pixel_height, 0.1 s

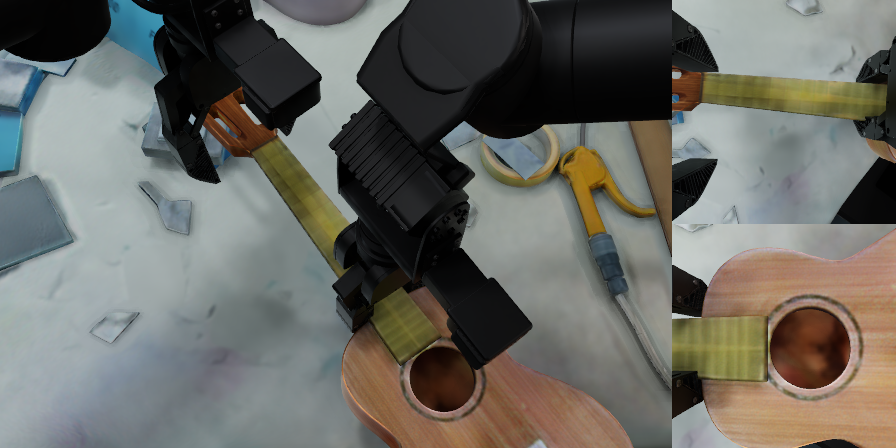R 41 656 210, 2 100 -4, -82 -1 -58, 45. L -85 578 341, 10 99 -11, -77 0 -63, 79. Camera 781, 0 91 42, 100 0 0

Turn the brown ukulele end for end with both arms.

R380307124499511499455 L215153218500499500501
